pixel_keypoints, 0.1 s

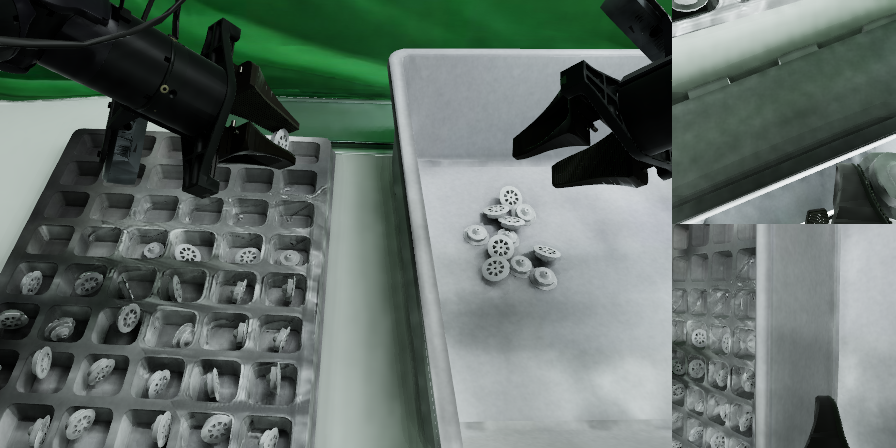R 180 -56 515, -61 29 73, 77 40 49, 48. L -49 -70 513, 67 29 68, 6 -94 34, 26. Camera 509, 1 -66 -75

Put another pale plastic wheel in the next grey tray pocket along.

R849316525694397540743447518 L280278489401366499399403510
